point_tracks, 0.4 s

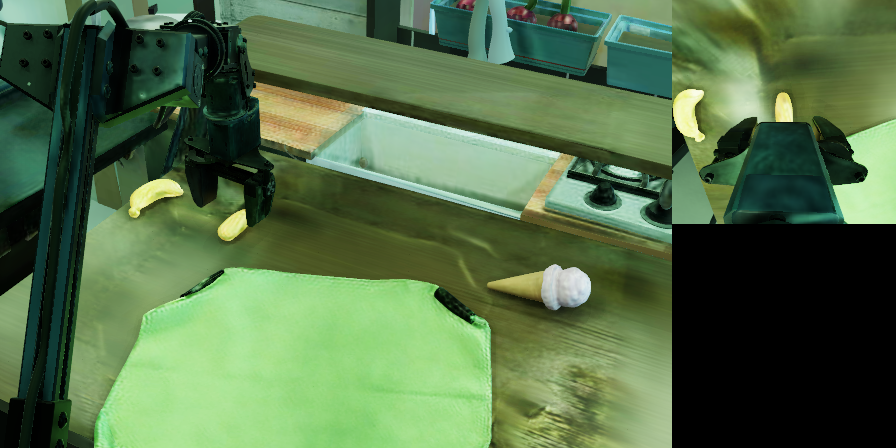R -100 -22 892, 0 83 56, 85 30 -44, 55. Camera 515, 0 -83 -55
0: (222.3, 86.9, 0.824)
1: (200.6, 189.7, 0.909)
2: (263.0, 212.3, 0.875)

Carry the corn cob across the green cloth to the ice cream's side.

0: (225.4, 114.7, 0.840)
1: (221.2, 219.9, 0.914)
2: (247.5, 229.6, 0.900)
